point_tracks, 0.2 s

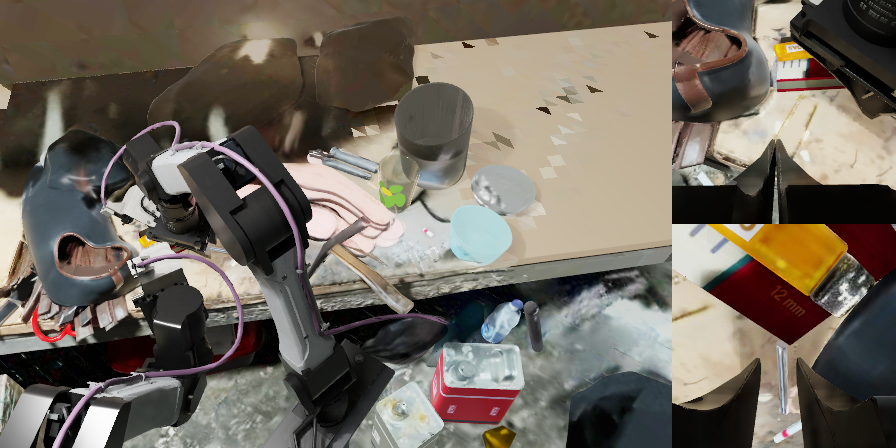R -233 41 1020, -13 44 89, 22 -86 46, 26. L -284 104 922, -48 -57 67, 87 -38 31, 0. Camera 854, 1 -61 -80
0: (200.4, 216.5, 0.913)
1: (201.7, 258.0, 1.009)
2: (210.1, 235.5, 1.030)
10: (183.6, 339.7, 0.842)
11: (167.0, 285.3, 0.926)
12: (155.0, 290.4, 0.919)

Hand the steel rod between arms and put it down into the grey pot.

0: (200.1, 217.6, 0.914)
1: (201.3, 258.9, 1.010)
2: (209.2, 237.4, 1.031)
